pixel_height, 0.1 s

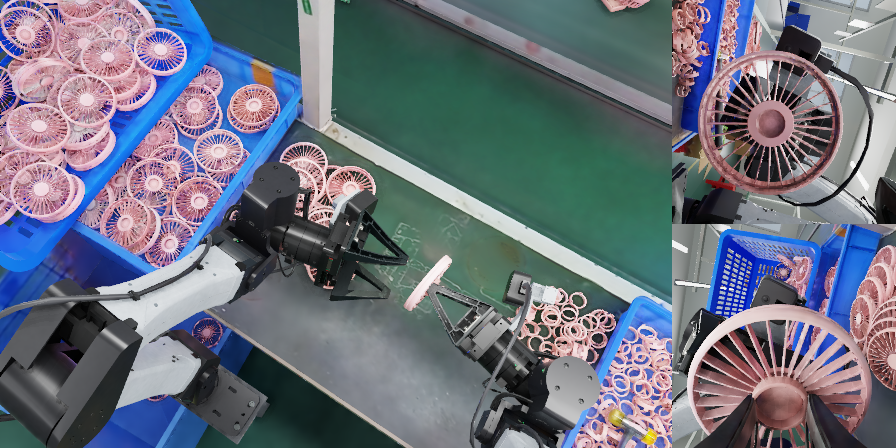R 135 671 174, -69 0 72, 18 97 17, 25. L 68 659 198, 93 7 -37, 15 -97 17, 95. Camera 868, 0 93 38, 100 0 0

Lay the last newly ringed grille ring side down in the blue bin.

R439291203503500498495 L390275212501501499499
